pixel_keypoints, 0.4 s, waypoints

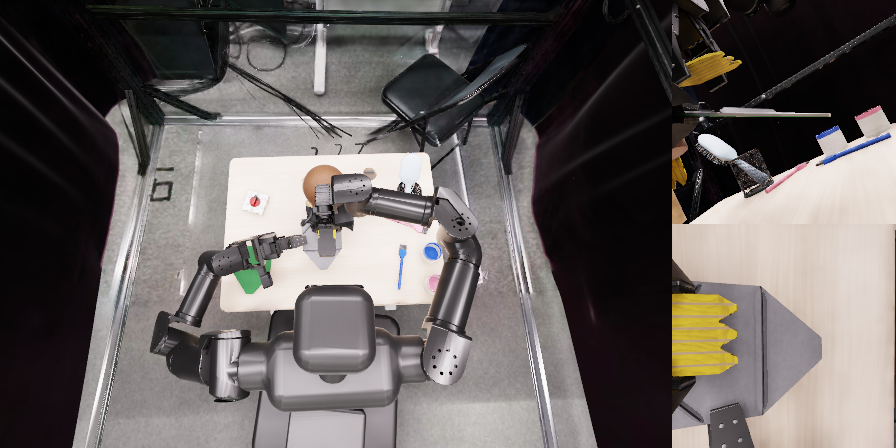R -29 15 1144, -1 33 95, -100 4 -2, 57. L -106 51 1185, 98 -22 0, -4 -15 99, 2. Camera 1270, 1 -33 -94

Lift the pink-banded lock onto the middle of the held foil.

R490487500501506500480508500 L437531490472519485472520493
